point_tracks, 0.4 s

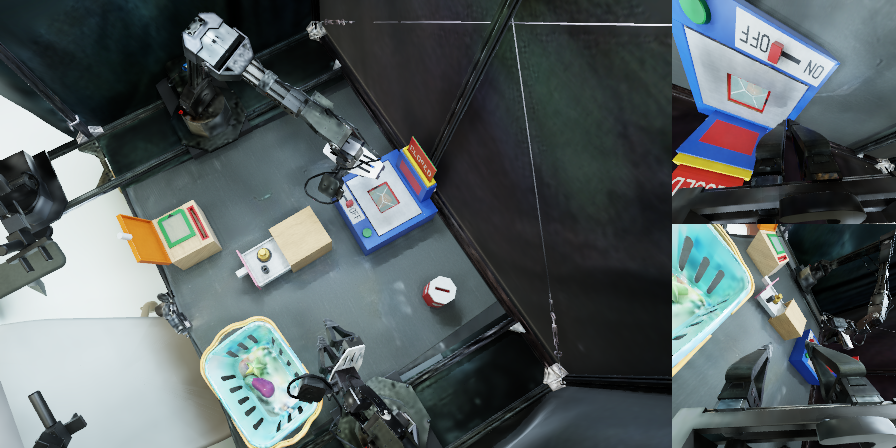R -24 231 979, -48 -60 64, 28 -79 -54, 47. L 73 -140 1171, 25 23 94, -81 -48 33, 0. Camera 1193, 0 -30 -95
0: (352.8, 377.4, 0.902)
1: (320.5, 342.0, 0.997)
2: (328.8, 321.1, 0.961)
10: (354.7, 152.1, 1.058)
11: (361.2, 167.9, 1.175)
12: (367.7, 171.3, 1.168)

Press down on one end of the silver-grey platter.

0: (363.0, 356.5, 0.921)
1: (339.6, 315.5, 1.015)
2: (345.5, 301.1, 0.981)
10: (367.3, 149.2, 1.060)
11: (364.4, 167.4, 1.177)
12: (371.2, 170.9, 1.173)
